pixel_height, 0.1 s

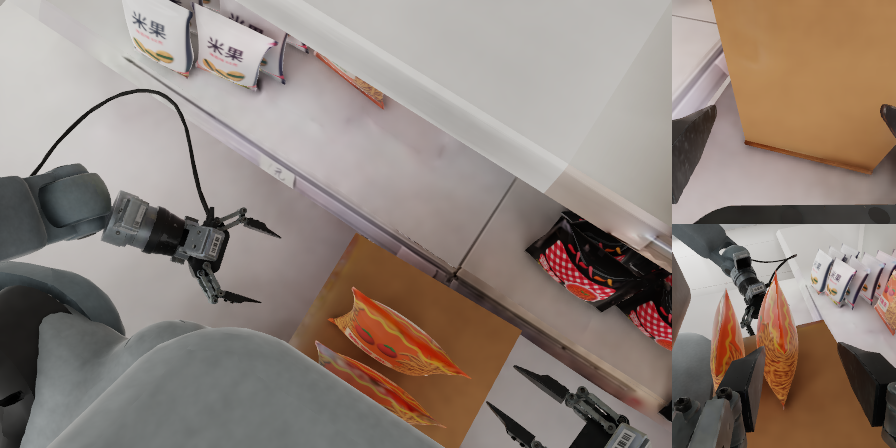R 185 716 -21, -72 35 60, 66 7 75, 49. L -98 975 148, 87 43 -25, -27 0 -96, 101. Camera 1080, 0 98 22, 100 0 0

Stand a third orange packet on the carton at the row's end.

R512388362500500500501 L271270105500500500501
